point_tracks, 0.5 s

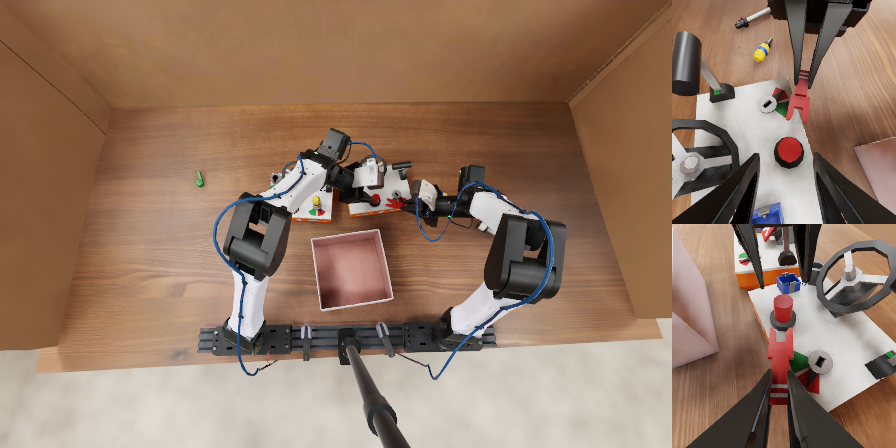R 200 -51 885, -79 -5 61, 29 -91 30, 13. L 98 -88 874, 75 26 61, -8 95 -31, 44. Camera 899, 0 -31 -95
0: (448.4, 206.9, 0.812)
1: (404.6, 211.4, 0.880)
2: (407.2, 201.0, 0.890)
10: (339.1, 178.0, 0.800)
11: (370.1, 203.5, 0.864)
12: (371.1, 182.6, 0.884)

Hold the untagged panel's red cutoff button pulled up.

0: (448.3, 206.9, 0.812)
1: (405.1, 209.3, 0.883)
2: (406.7, 203.1, 0.888)
10: (339.6, 178.5, 0.805)
11: (370.9, 204.6, 0.865)
12: (372.5, 183.6, 0.885)
